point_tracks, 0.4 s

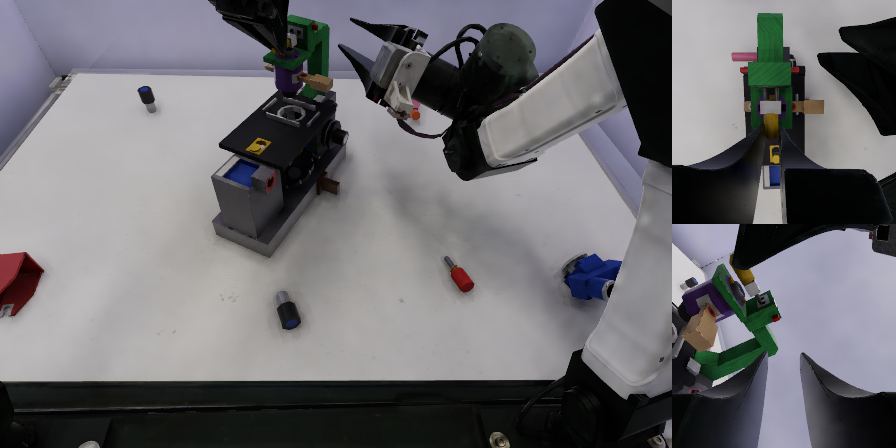R 22 -249 518, -89 -45 -1, 39 -75 -54, 32. L -74 -235 484, 33 -1 94, 89 35 -30, 13. Camera 483, 3 -65 -76
0: (432.4, 77.9, 0.519)
1: (344.5, 55.9, 0.532)
2: (360.4, 16.7, 0.504)
10: (216.5, -20.9, 0.371)
11: (287.6, 38.1, 0.479)
12: (265.1, 32.7, 0.489)

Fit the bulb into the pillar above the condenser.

0: (432.4, 78.0, 0.519)
1: (344.4, 56.2, 0.532)
2: (360.5, 16.5, 0.504)
10: (216.2, -21.9, 0.370)
11: (283.5, 35.3, 0.480)
12: (270.0, 32.1, 0.486)
